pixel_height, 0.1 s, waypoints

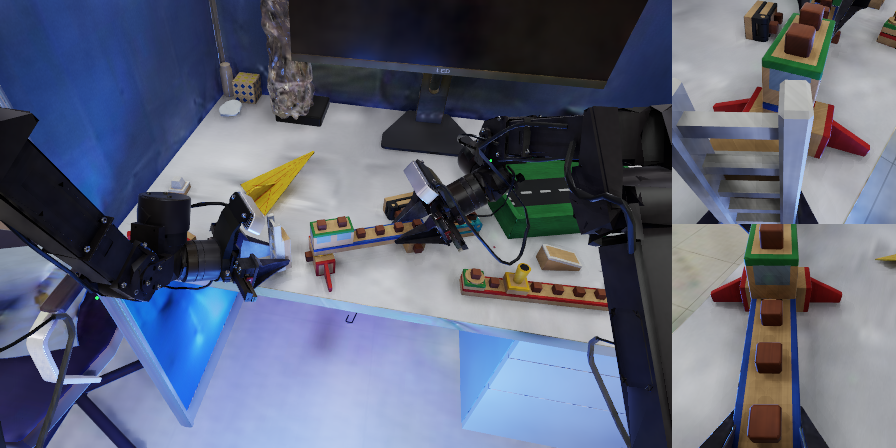R 116 494 479, -84 50 -20, -24 -1 97, 31. L -79 501 429, 83 38 42, 47 -7 -88, 31. Camera 536, 2 71 71, 100 -3 0

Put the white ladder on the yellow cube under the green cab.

R399233041500500499469 L284260032505503498469
